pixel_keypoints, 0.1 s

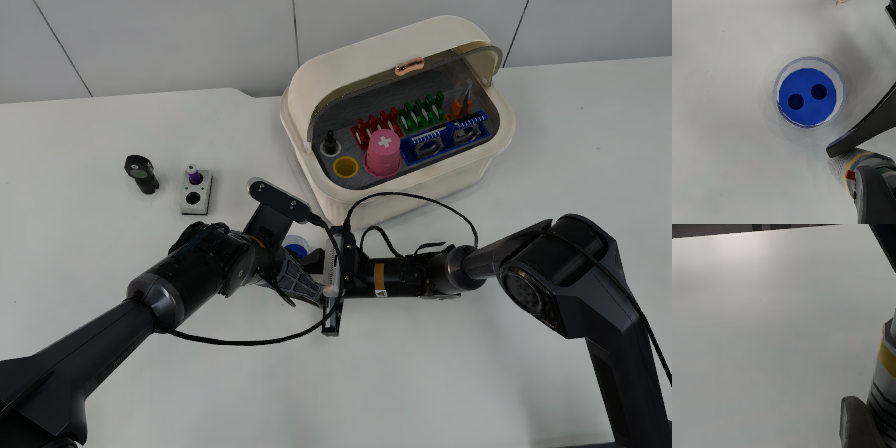R -72 84 867, -96 6 27, 7 -89 44, 29. L -76 52 800, 20 7 98, 86 46 -21, 16. Camera 896, 0 -44 -90

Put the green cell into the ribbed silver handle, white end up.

R530579498450601500453565495 L414555500454564501435548499
